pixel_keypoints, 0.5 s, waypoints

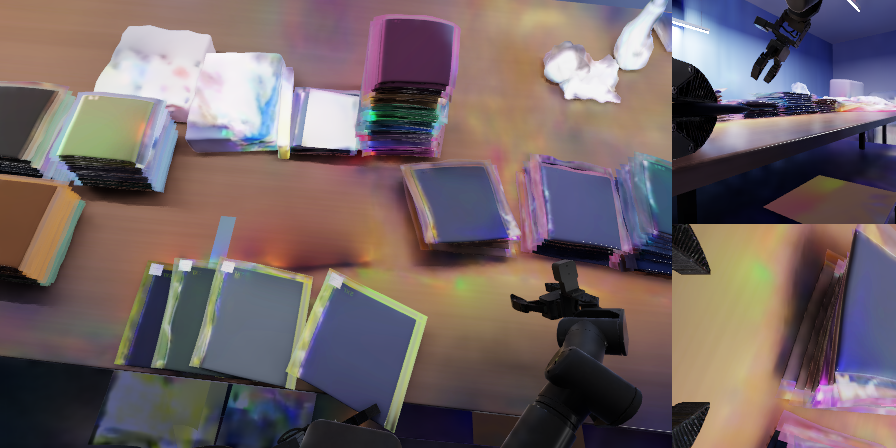R 556 197 1275, -20 -10 98, 95 -26 17, 105. L 104 508 1192, 88 -39 26, -5 47 88, 9. Camera 1343, 2 -48 -88

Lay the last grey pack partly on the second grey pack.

R717617500 L460819494493771503495769510
